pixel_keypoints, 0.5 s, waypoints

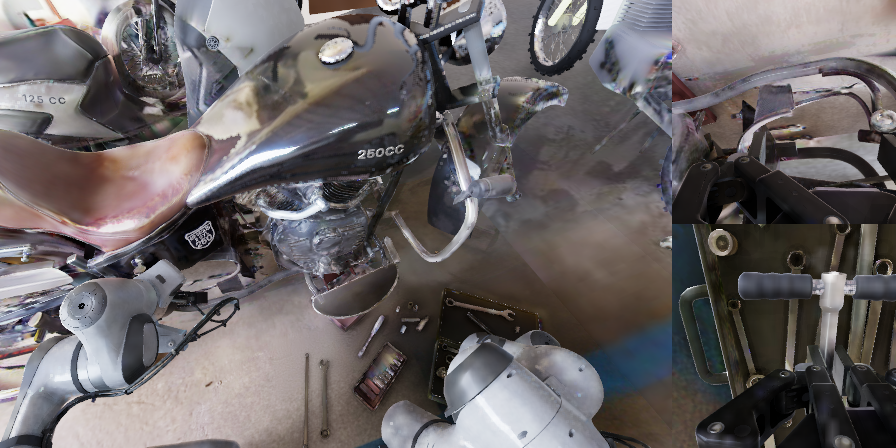R 477 489 988, 2 64 77, 44 -69 57, 15. L -382 189 817, -2 20 98, -100 5 -3, 89. Camera 1146, -1 -64 -76

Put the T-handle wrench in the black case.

R668725526653747528654737519
